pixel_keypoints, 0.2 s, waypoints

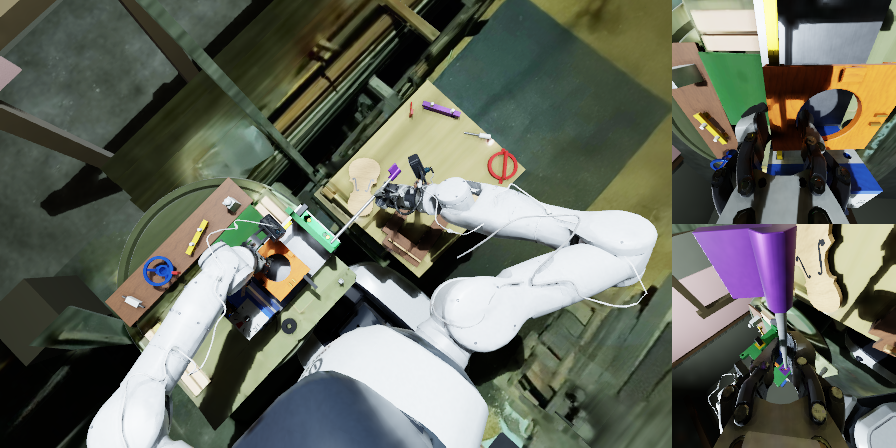R 124 -86 995, -70 -14 70, 52 57 64, 9. L -213 90 973, 11 -3 99, 73 68 -6, 39. Camera 1132, 0 -10 -99

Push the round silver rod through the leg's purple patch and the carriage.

R574465500538457503542463497 L412555500429550501425543499
